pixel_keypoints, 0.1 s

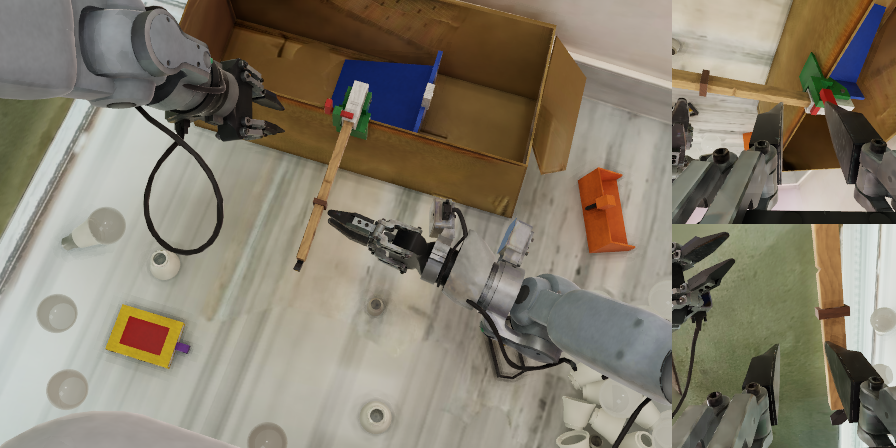R 1 -6 1017, -91 -39 12, 0 31 95, 31. L -72 -131 982, 44 9 89, -3 -99 12, 27. Camera 1211, 0 -30 -95

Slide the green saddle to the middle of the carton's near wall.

R600561499515497496513516500 L388310500442313500443374499
